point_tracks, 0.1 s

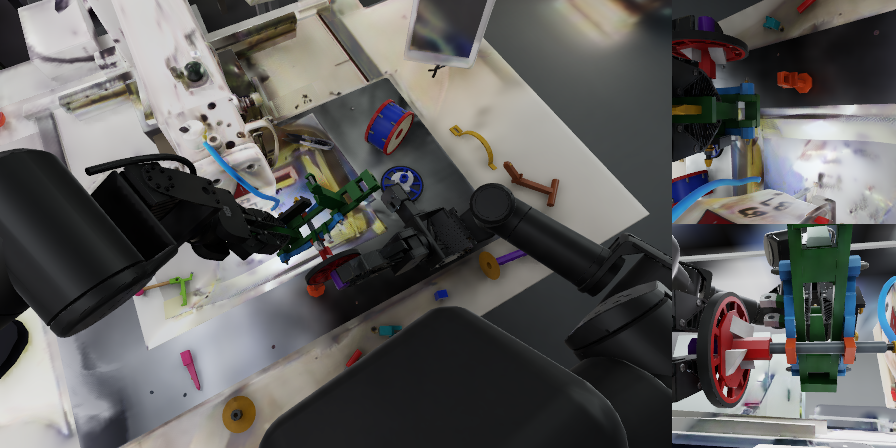R 10 87 592, -83 27 -49, -30 52 80, 20. L -92 16 574, 44 13 89, -47 -81 35, 16. Camera 757, 0 -39 -92
0: (397.7, 254.7, 0.651)
1: (346.0, 272.9, 0.576)
2: (338.1, 282.8, 0.608)
10: (222.0, 224.8, 0.467)
11: (272.6, 225.1, 0.580)
12: (282.1, 244.1, 0.567)

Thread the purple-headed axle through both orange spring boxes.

0: (396.4, 251.4, 0.653)
1: (342.5, 271.6, 0.587)
2: (338.7, 276.6, 0.603)
10: (222.1, 224.7, 0.467)
11: (274.8, 229.1, 0.577)
12: (280.0, 239.7, 0.570)
